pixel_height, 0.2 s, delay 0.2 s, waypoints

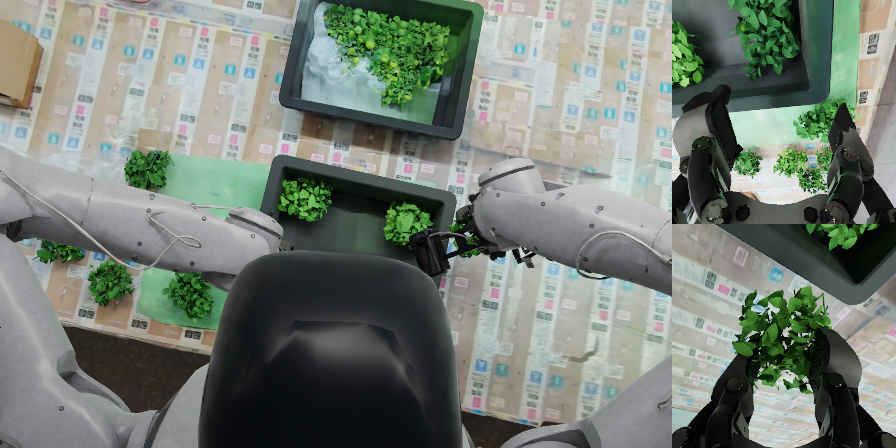R 224 1121 171, -1 100 1, -32 -1 95, 42. L -115 1133 109, 1 100 1, -37 1 -93, 75. Camera 1276, 0 99 16, 100 0 0

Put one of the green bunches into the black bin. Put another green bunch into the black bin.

R417275156500550499458 L197285126500533500508
